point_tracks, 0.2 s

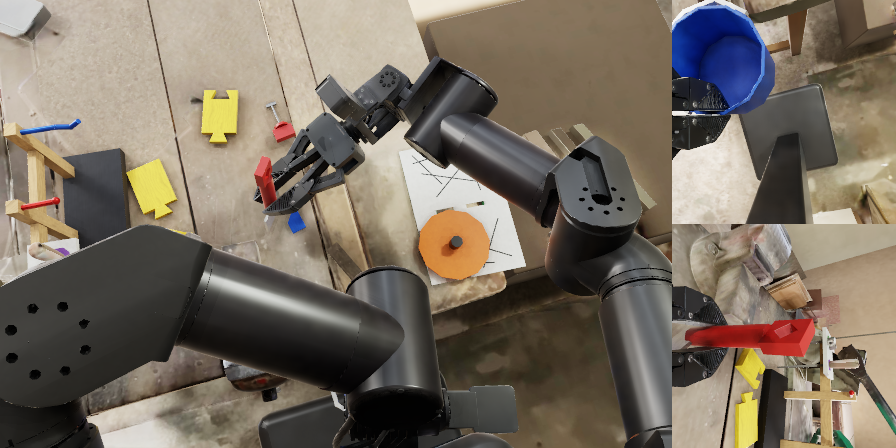R -102 -32 844, -76 63 17, -56 -76 32, 21. L 68 268 763, 4 37 93, 2 93 -37, 4. Camera 890, 0 -25 -97
0: (328.2, 150.8, 0.823)
1: (275.3, 212.7, 0.837)
2: (261.2, 192.5, 0.850)
10: (390.3, 415.5, 0.651)
11: (385.9, 429.2, 0.758)
12: (385.1, 410.9, 0.767)

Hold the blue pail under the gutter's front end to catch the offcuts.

0: (328.2, 150.8, 0.823)
1: (271.7, 207.5, 0.841)
2: (264.7, 197.6, 0.847)
10: (390.5, 419.9, 0.671)
11: (386.4, 433.7, 0.777)
12: (385.8, 418.5, 0.785)
